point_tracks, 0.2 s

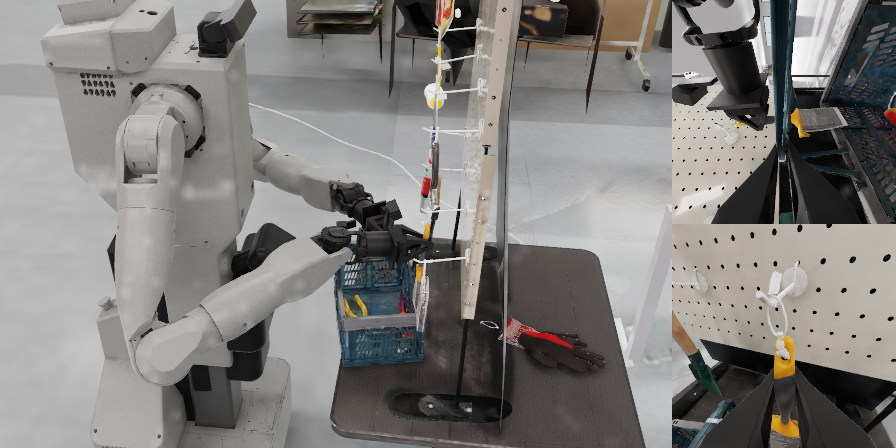R 203 43 1691, 98 -2 18, 17 55 -82, 21. L 132 38 1791, 45 51 -73, -1 82 57, 12. Camera 1299, 0 -83 -56
0: (374.7, 244.6, 1.669)
1: (424.6, 237.9, 1.708)
2: (429.4, 248.4, 1.674)
10: (367.1, 214.6, 1.879)
11: (391.3, 245.3, 1.800)
12: (391.9, 234.5, 1.782)

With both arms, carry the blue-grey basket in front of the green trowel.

0: (374.7, 237.5, 1.659)
1: (426.0, 233.3, 1.690)
2: (428.4, 238.4, 1.673)
10: (367.1, 214.6, 1.879)
11: (391.4, 243.4, 1.797)
12: (391.8, 236.5, 1.786)
